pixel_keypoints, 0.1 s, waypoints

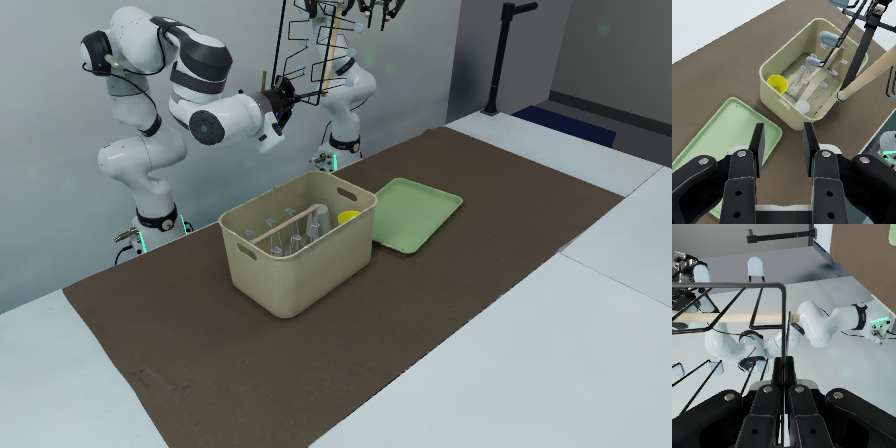R -99 -307 1253, 44 -37 82, -17 86 48, 4. L 109 -541 1391, -16 98 -13, -98 -16 -5, 33. Camera 935, 0 -82 -57

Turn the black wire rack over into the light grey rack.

R425320460453334475451343468 L554189545539247547559252552
